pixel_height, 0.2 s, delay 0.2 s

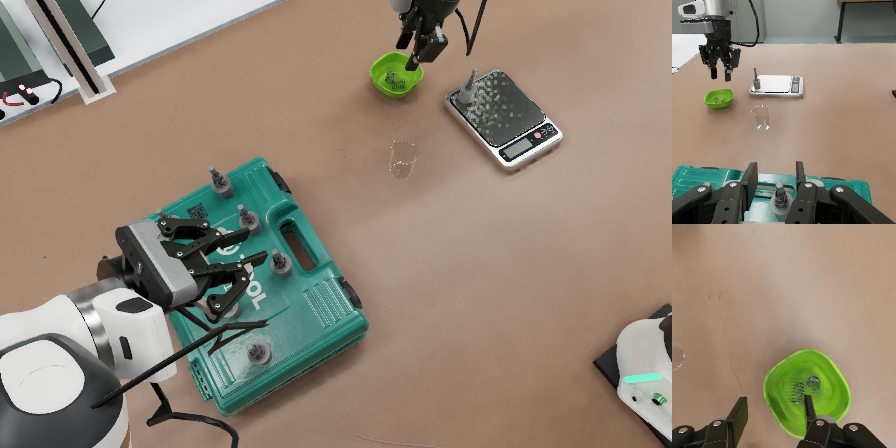R 139 697 678, -25 96 -8, -24 2 97, 52. L -99 571 241, 71 47 52, 59 0 -81, 36. Camera 810, 1 90 43, 100 -1 0

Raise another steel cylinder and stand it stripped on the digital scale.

R362103120484486530499 L249248240500500500499
